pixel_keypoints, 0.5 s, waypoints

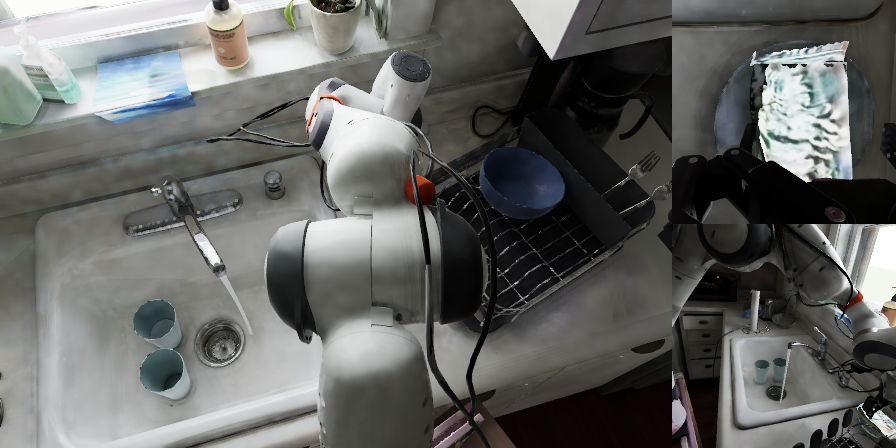R 57 -137 1148, -18 33 92, -22 -93 29, 88. Camera 993, 0 -49 -87

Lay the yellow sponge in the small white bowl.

R524349375517435385504362390
